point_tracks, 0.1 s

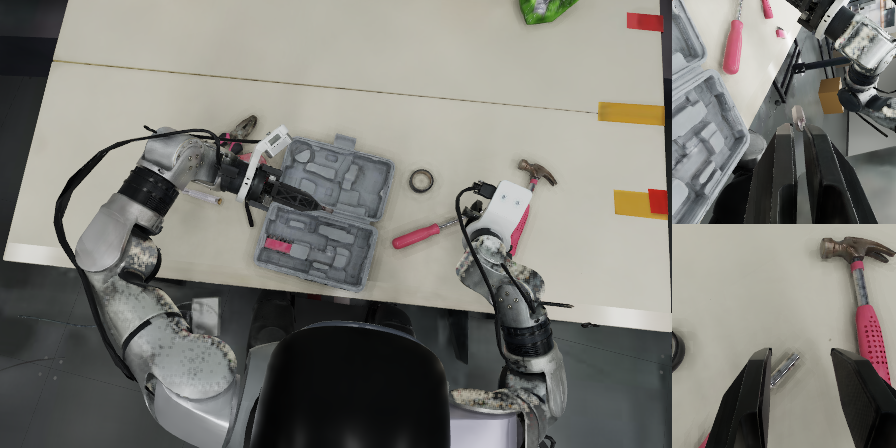R 249 -22 707, 34 -48 81, 90 42 -12, 32. L -31 -28 621, 90 33 29, 25 17 -95, 4. Camera 755, 1 -21 -98
0: (483.7, 248.7, 0.609)
1: (472.9, 203.9, 0.710)
2: (502.8, 217.2, 0.703)
10: (233.9, 174.1, 0.586)
11: (316.0, 205.4, 0.610)
12: (312.7, 203.3, 0.633)

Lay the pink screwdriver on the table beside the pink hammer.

0: (460.6, 252.0, 0.618)
1: (462.1, 205.2, 0.714)
2: (489.1, 223.0, 0.708)
10: (234.0, 174.1, 0.586)
11: (315.8, 205.2, 0.612)
12: (313.0, 203.5, 0.631)
